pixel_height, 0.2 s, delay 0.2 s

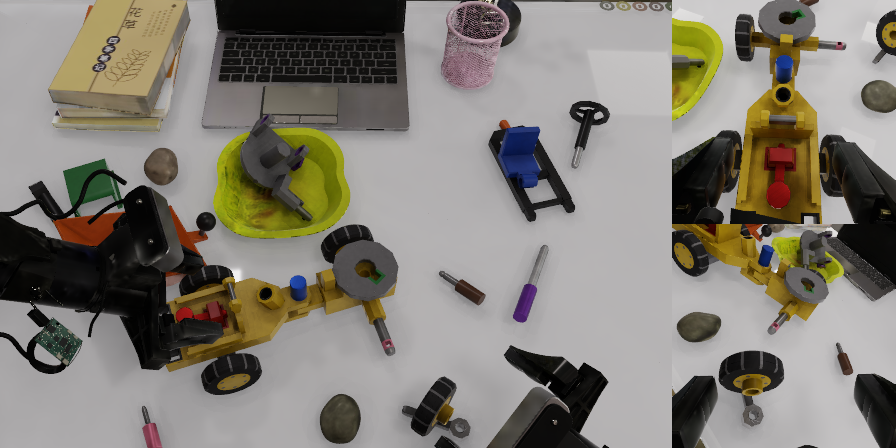R 140 622 219, -52 47 71, 63 -35 70, 89. L -140 612 327, 66 72 23, 33 0 -94, 64. Camera 726, 0 83 56, 100 0 0

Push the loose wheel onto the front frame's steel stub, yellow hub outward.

R464430078492489505501 L198297114500500500499
